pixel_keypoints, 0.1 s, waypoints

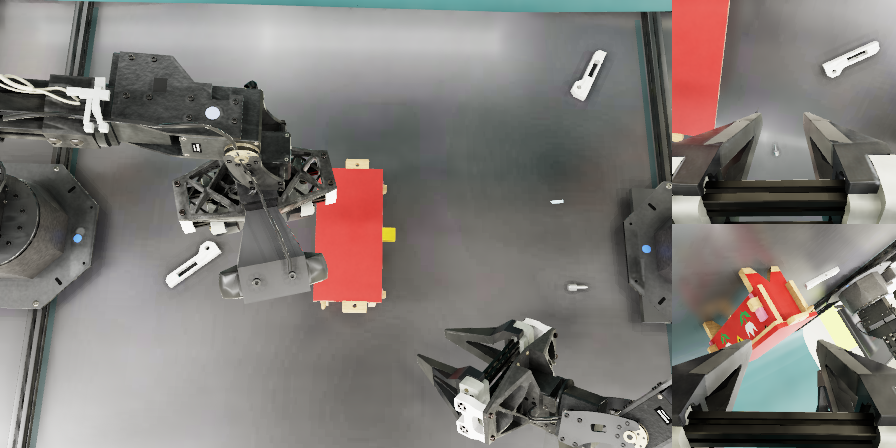R 123 146 670, -73 -18 66, -66 42 -62, 50. L -84 -8 648, -7 32 94, -97 20 -14, 31. Camera 812, -1 -25 -97

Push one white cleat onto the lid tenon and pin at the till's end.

R709749500624665502589719498 L400446567379505555428510553
